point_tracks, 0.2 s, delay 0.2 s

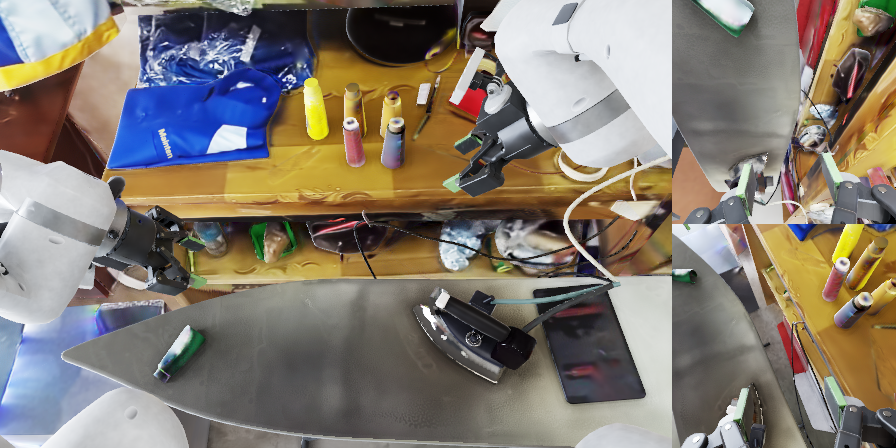R 178 -85 785, -49 29 82, 34 -81 48, 71. L -225 67 873, 57 36 74, -19 -82 54, 66. Camera 845, -8 -53 -84
0: (518.9, 132.0, 0.686)
1: (449.0, 190.7, 0.763)
2: (463.0, 144.1, 0.807)
10: (137.8, 239.9, 0.784)
11: (197.9, 242.5, 0.896)
12: (200.6, 287.6, 0.850)

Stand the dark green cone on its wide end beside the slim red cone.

0: (518.9, 132.1, 0.686)
1: (449.0, 190.7, 0.763)
2: (463.0, 144.2, 0.807)
10: (85.1, 334.7, 0.783)
11: (146.9, 305.1, 0.897)
12: (168.2, 344.7, 0.856)
